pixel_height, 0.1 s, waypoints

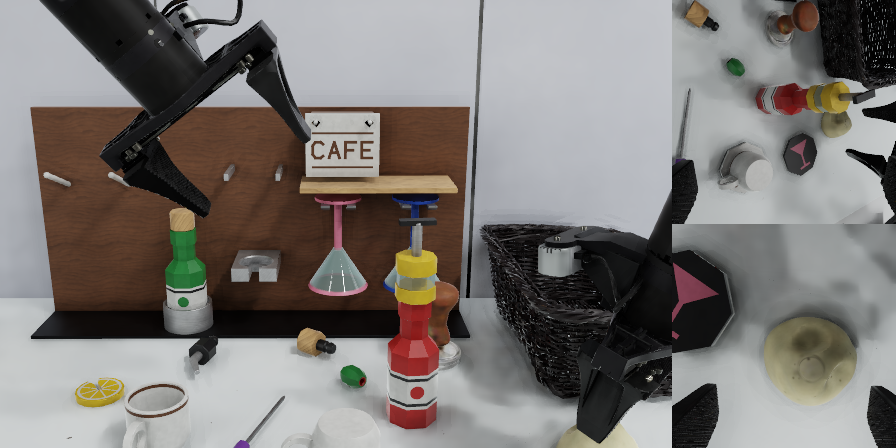R 224 288 486, -20 97 15, 69 3 72, 83. L -71 108 548, 60 76 23, 80 -59 -12, 100. Camera 355, 0 28 96, 100 0 0

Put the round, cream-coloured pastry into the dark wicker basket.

R615412053503498498499
